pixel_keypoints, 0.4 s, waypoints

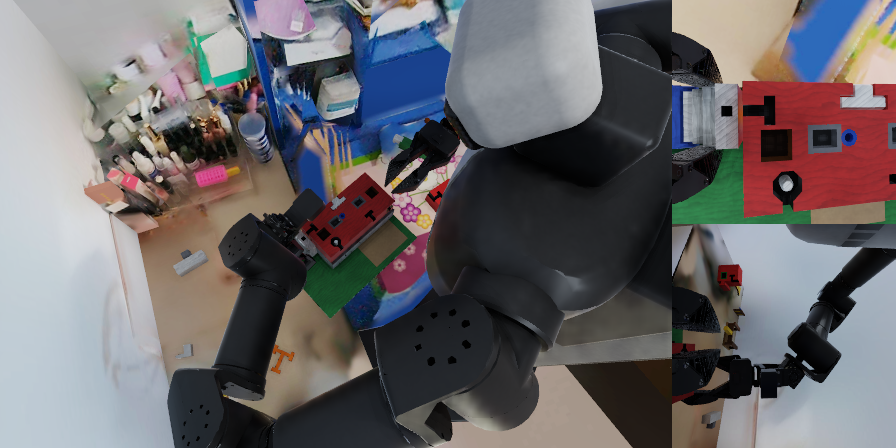R 113 -77 861, -71 66 -25, -71 -67 24, 15. L -82 61 1004, 23 12 97, 68 69 -25, 52. Camera 1000, 0 -34 -94

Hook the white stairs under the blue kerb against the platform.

R595388500562451500549435500 L451530503470546508461532498
